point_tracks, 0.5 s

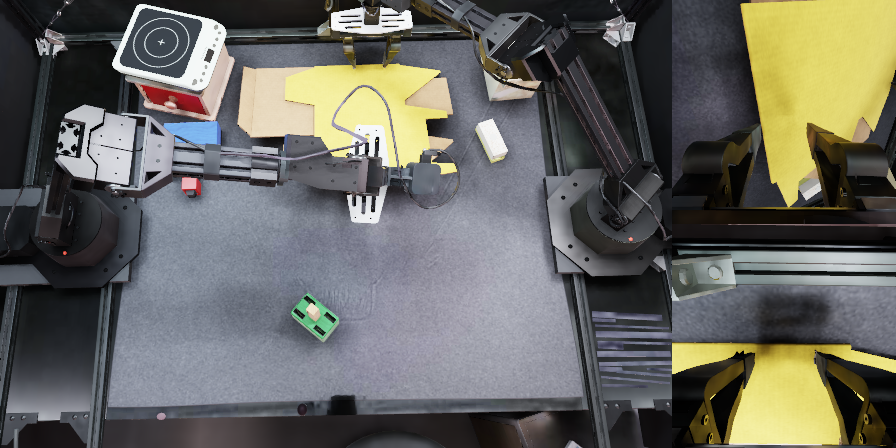R 68 -330 1131, 1 46 89, 100 -3 1, 54. L 61 -91 965, 16 -10 98, 4 -99 -10, 41. Camera 1010, -1 -29 -96
0: (372.2, 16.0, 1.025)
1: (351.1, 63.3, 1.131)
2: (387.3, 62.3, 1.132)
10: (363.1, 172.1, 0.847)
11: (371.8, 154.1, 0.962)
12: (370.1, 189.4, 0.968)

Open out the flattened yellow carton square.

0: (367.5, 26.3, 1.030)
1: (348.1, 74.3, 1.134)
2: (384.2, 72.5, 1.134)
10: (360.8, 149.3, 0.848)
11: (368.3, 132.4, 0.962)
12: (368.2, 168.7, 0.970)
